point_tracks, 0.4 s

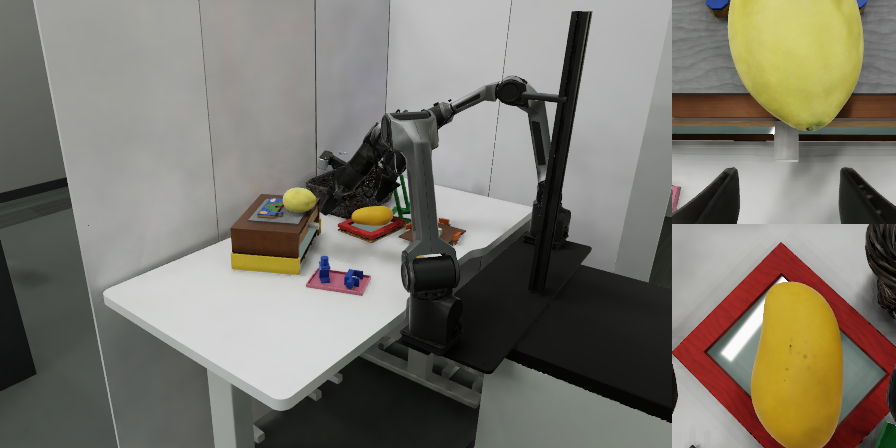R 117 -91 1568, -49 82 28, -2 -33 94, 100. L -23 -46 1413, -58 71 40, 18 -38 91, 45. Camera 636, 1 -92 -38
0: (399.8, 155.0, 1.535)
1: (379.5, 197.6, 1.512)
2: (375.7, 185.9, 1.625)
10: (354.9, 170.6, 1.364)
11: (329.2, 201.4, 1.442)
12: (324.3, 210.4, 1.383)

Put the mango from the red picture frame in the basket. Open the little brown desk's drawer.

0: (396.1, 159.5, 1.544)
1: (380.2, 204.1, 1.525)
2: (375.7, 191.3, 1.637)
10: (346.5, 183.5, 1.380)
11: (323.2, 214.8, 1.457)
12: (318.4, 223.5, 1.402)
